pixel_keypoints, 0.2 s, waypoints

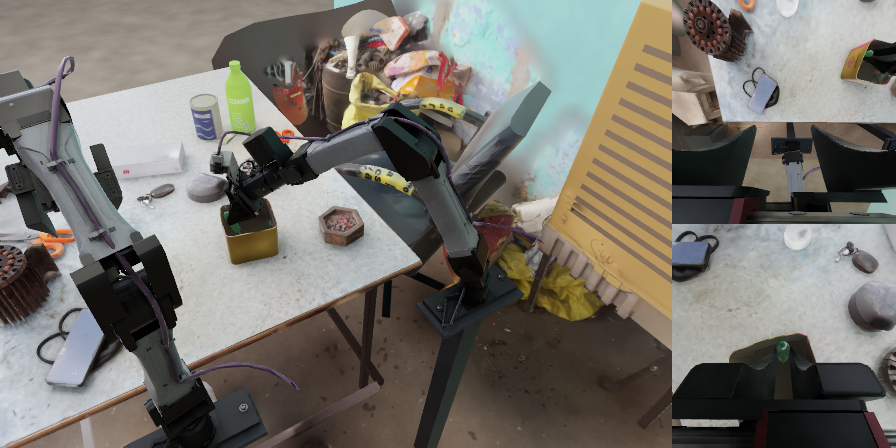R -247 -17 1112, -84 43 33, -4 -66 75, 17. L -413 -9 770, -25 35 90, 87 -33 37, 87. Camera 829, 0 -73 -68

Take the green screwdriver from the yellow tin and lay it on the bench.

R434420457394463467394455455 L229446500
